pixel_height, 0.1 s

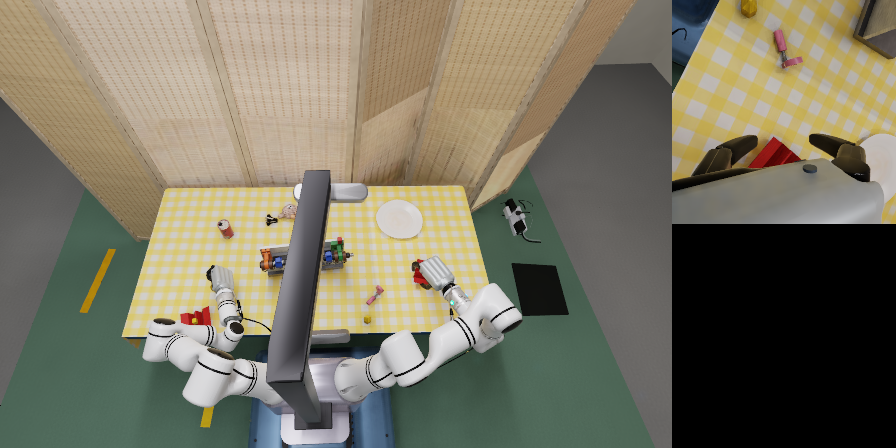R 299 1173 517, -33 93 17, -45 -32 84, 48, tips -7 66 135, -6 134 142, -14 89 85, -32 88 81, -51 93 79. L -446 1295 532, -45 89 5, -1 -6 100, 25, tips 13 72 133, 16 120 140, 20 86 84, 37 87 77, 56 94 73. Camera 1365, 1 85 53, 100 -1 0

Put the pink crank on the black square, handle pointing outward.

R418277193500500500504t500501500i500499500m500500500 L217285085506506485475i500500500m500500500
